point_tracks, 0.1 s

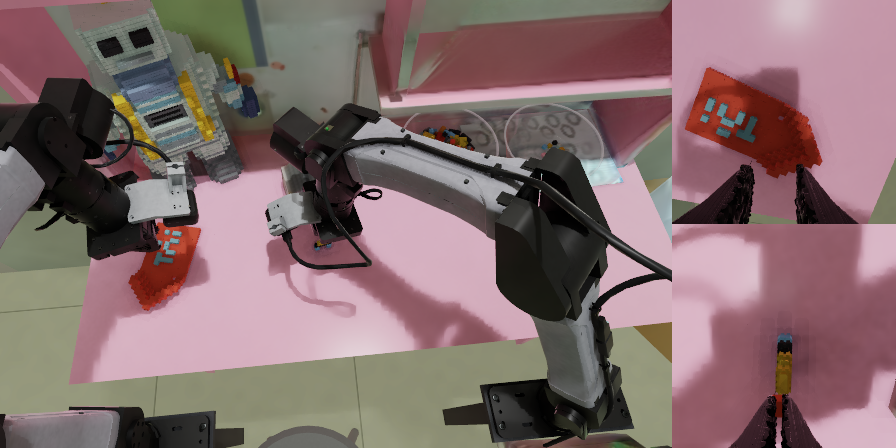R -15 15 709, -11 47 87, -30 -85 43, 6. L -259 21 594, 13 40 91, 28 86 -42, 24. Camera 704, 0 -43 -90
0: (334.8, 194.6, 0.605)
1: (329.5, 239.8, 0.704)
2: (325.0, 226.6, 0.715)
10: (94.2, 200.5, 0.485)
11: (151.4, 253.0, 0.585)
12: (148.4, 225.4, 0.603)

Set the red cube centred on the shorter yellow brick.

0: (333.9, 197.9, 0.613)
1: (327.9, 240.5, 0.713)
2: (324.1, 229.3, 0.723)
10: (94.3, 200.5, 0.485)
11: (151.5, 253.3, 0.585)
12: (148.4, 225.2, 0.603)
